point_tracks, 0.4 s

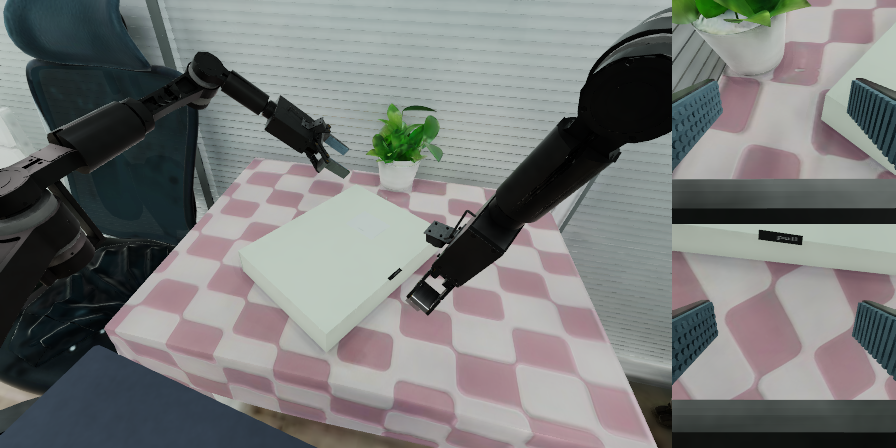R 146 93 500, -13 51 85, 67 -59 45, 84. L 25 -146 768, 78 44 45, -1 73 -68, 82. Base. Head 22 40. Camera 476, 1 -77 -64
0: (466.2, 250.3, 0.398)
1: (410.5, 307.2, 0.477)
2: (446.6, 262.3, 0.524)
10: (305.4, 134.6, 0.713)
11: (346.5, 176.3, 0.732)
12: (346.2, 150.8, 0.803)
base: (0.000, 0.000, 0.000)
head: (0.376, 0.697)

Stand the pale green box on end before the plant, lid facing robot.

0: (464.1, 250.0, 0.399)
1: (409.0, 306.6, 0.478)
2: (445.8, 262.2, 0.525)
10: (286.0, 127.2, 0.685)
11: (314.9, 181.8, 0.706)
12: (330.6, 153.2, 0.768)
head: (0.375, 0.698)
